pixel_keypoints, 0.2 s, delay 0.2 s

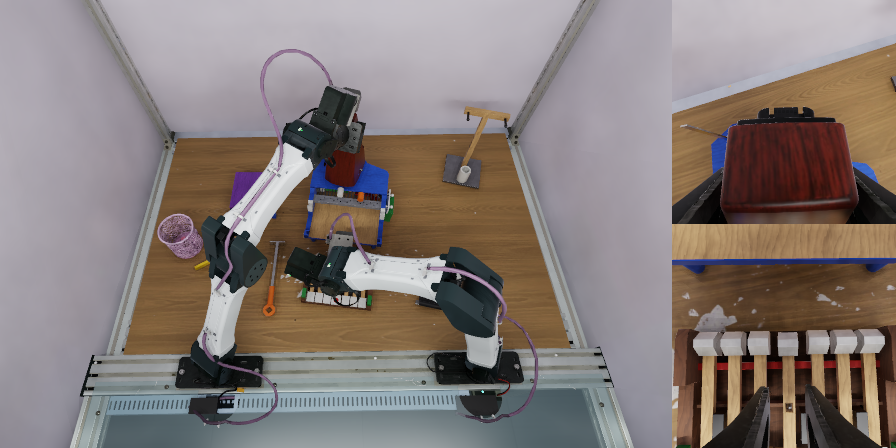R 6 111 954, 7 -3 100, 99 11 -6, 18. L 24 -226 914, 26 -33 91, 95 27 -17, 56. Camera 968, -1 -50 -87

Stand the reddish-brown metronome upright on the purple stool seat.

R499578500496564500508567500 L495361473516351477501346470
